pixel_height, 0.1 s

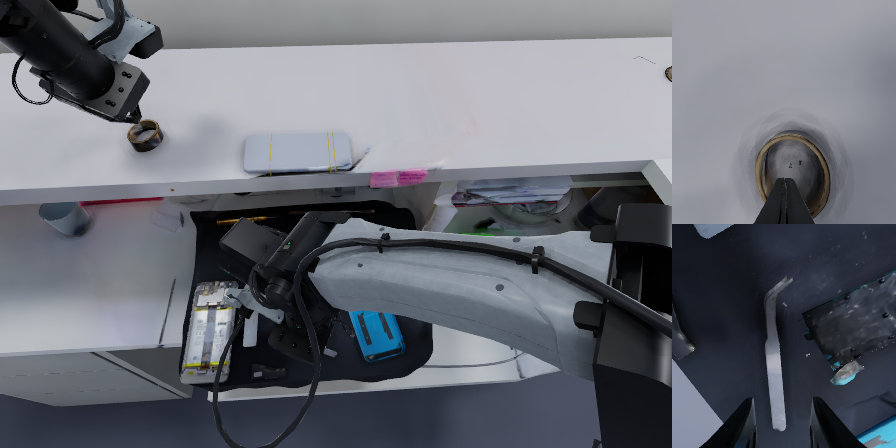R -27 527 162, -5 100 3, 37 -1 93, 28. L -273 336 406, 2 91 40, 93 13 -35, 1. Camera 570, 2 83 56, 100 -3 0

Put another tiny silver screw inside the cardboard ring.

R305337033499498499499 L134115226498500500499
